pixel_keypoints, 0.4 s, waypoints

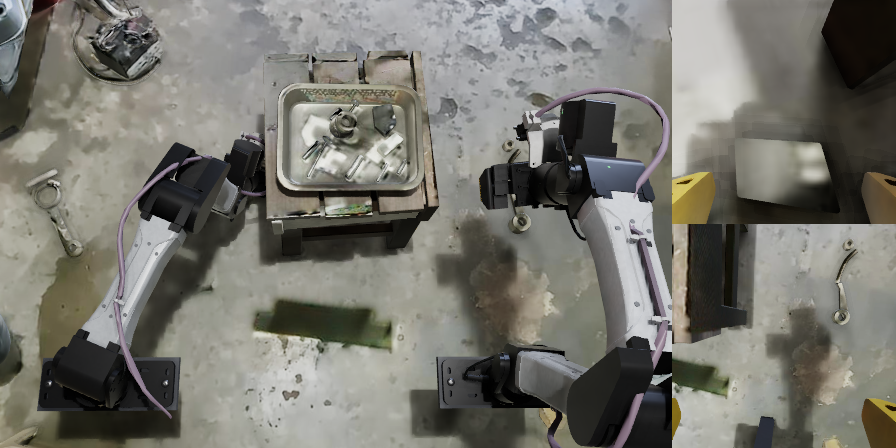R 287 -61 907, -9 -6 99, 99 -11 8, 92. L -183 -129 1366, 15 -34 93, 96 29 -4, 74. Camera 976, 5 -26 -96

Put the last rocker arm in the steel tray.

R722440500649446500721435500 L406440502441426502400408501
